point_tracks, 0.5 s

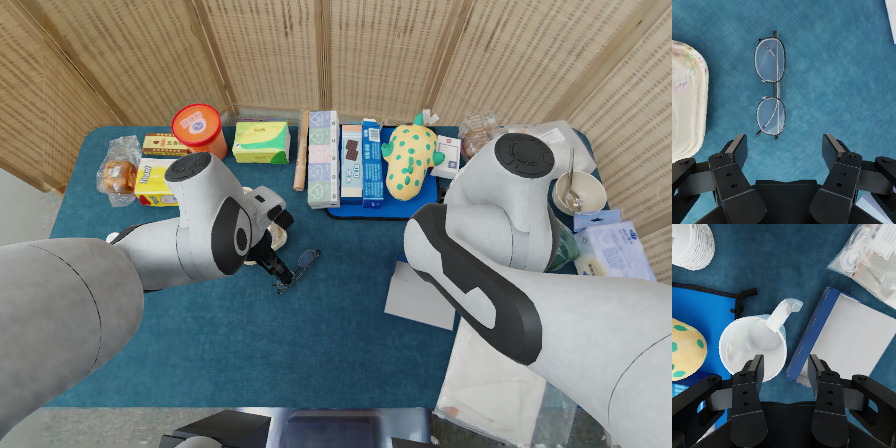R 216 19 735, -1 31 95, 15 94 -30, 40. L -128 98 764, 24 54 80, 70 48 -53, 66. Camera 845, 0 -37 -93
0: (462.9, 213.5, 0.621)
1: (439.0, 219.6, 0.744)
2: (445.9, 247.4, 0.726)
10: (251.4, 241.5, 0.667)
11: (288.3, 281.9, 0.741)
12: (263.5, 259.3, 0.786)

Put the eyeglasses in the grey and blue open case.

0: (461.1, 212.1, 0.625)
1: (437.2, 218.5, 0.748)
2: (444.7, 246.2, 0.730)
10: (258.2, 243.5, 0.702)
11: (294.1, 281.9, 0.773)
12: (269.5, 261.6, 0.820)
